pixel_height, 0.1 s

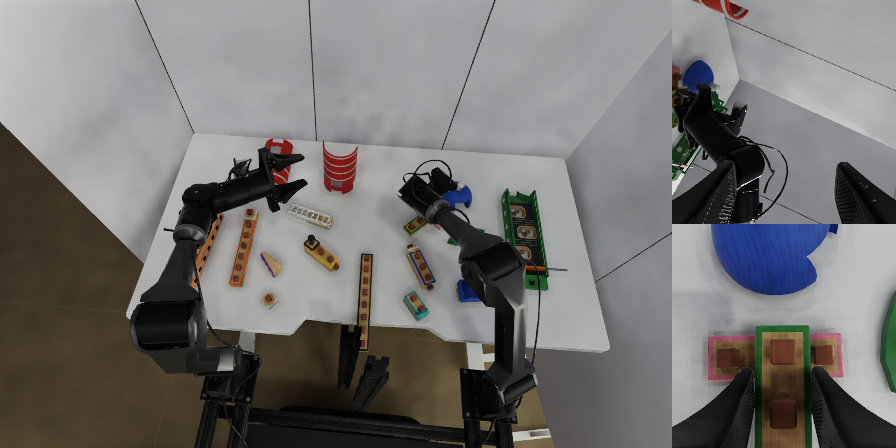R 268 941 573, 40 87 30, 62 -1 -78, 31. L -76 697 527, 85 17 51, -6 -91 40, 55. Camera 993, 1 87 49, 100 -1 0

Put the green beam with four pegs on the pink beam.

R430212049501497501469 L299170297500500500501
